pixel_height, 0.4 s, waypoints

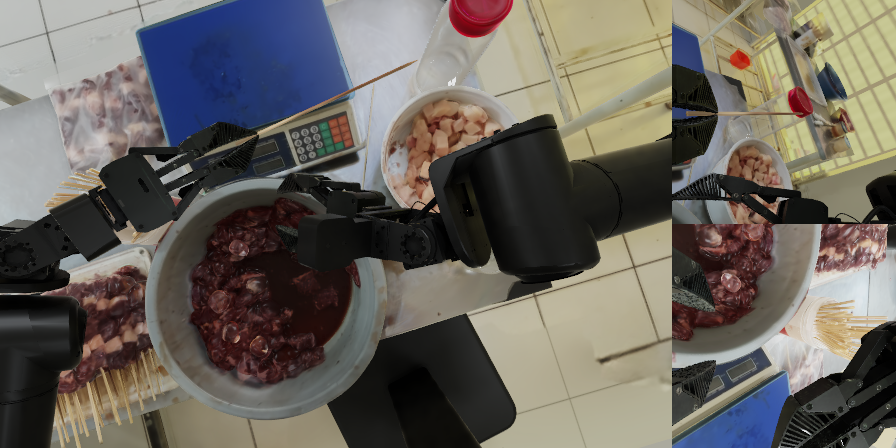R -90 537 60, -75 63 19, 5 -24 97, 48. L -117 448 139, 76 35 54, 39 42 -82, 2. Camera 735, -2 100 7, 100 2 0

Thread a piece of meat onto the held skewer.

R257249134477532502501 L249138287500500500498
